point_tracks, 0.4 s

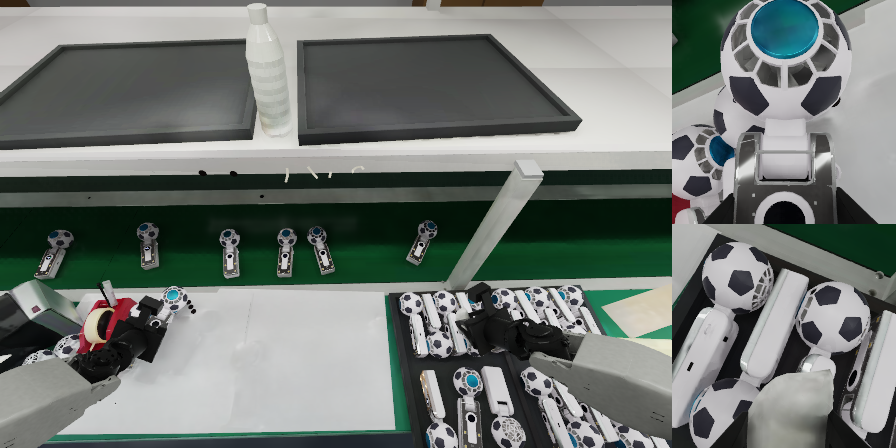R 313 235 729, -28 7 96, 89 -35 29, 35. L -452 253 757, -7 -9 99, 91 41 10, 43. Base. Camera 862, 0 -63 -78
0: (506.2, 335.1, 0.615)
1: (456.6, 326.2, 0.722)
2: (473.9, 316.1, 0.737)
10: (126.1, 348.9, 0.637)
11: (167.7, 329.5, 0.760)
12: (143.5, 320.1, 0.753)
base: (0.000, 0.000, 0.000)

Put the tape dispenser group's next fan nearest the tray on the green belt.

0: (527.4, 337.6, 0.618)
1: (478.1, 323.9, 0.730)
2: (496.1, 317.8, 0.741)
10: (131.5, 333.8, 0.656)
11: (170.8, 316.8, 0.778)
12: (148.0, 309.5, 0.772)
